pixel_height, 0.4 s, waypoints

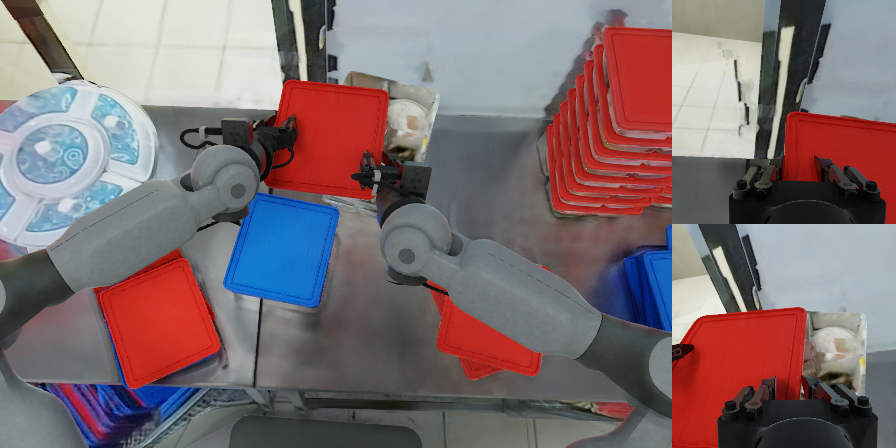R 71 907 540, -14 59 79, 98 18 3, 31. L -96 907 619, 20 57 80, 98 -17 -13, 36. Camera 1261, 0 91 41, 100 0 0

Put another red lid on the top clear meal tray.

R381151348499503500499 L301114347500506500498
